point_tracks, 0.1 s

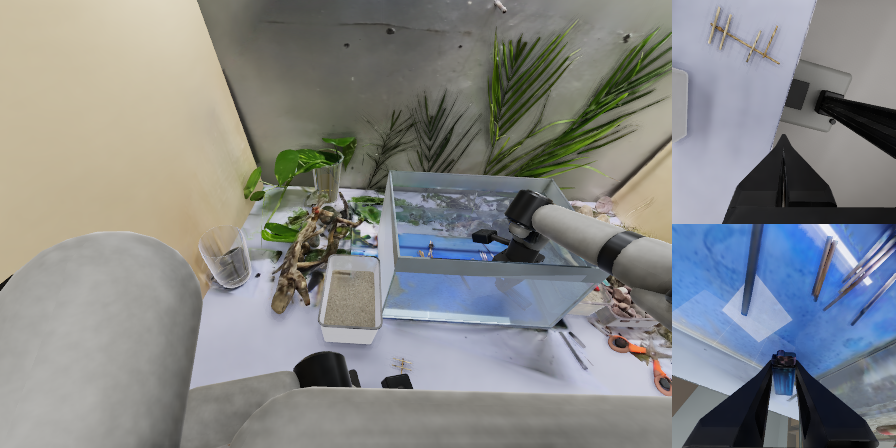R 405 146 720, -1 81 59, 84 -32 45, 26. L 30 341 528, 19 64 74, 24 70 -67, 0. Base. Camera 663, 1 -70 -72
0: (524.5, 246.6, 0.649)
1: (499.7, 289.0, 0.710)
2: (511.0, 281.1, 0.731)
10: (341.4, 405.1, 0.439)
11: (354.9, 425.2, 0.521)
12: (351.7, 412.2, 0.535)
base: (0.000, 0.000, 0.000)

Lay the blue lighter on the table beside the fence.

0: (534.7, 229.4, 0.617)
1: (508.8, 273.9, 0.681)
2: (517.6, 267.8, 0.697)
10: (341.3, 405.1, 0.439)
11: (354.8, 425.1, 0.522)
12: (351.7, 412.2, 0.535)
base: (0.000, 0.000, -0.001)
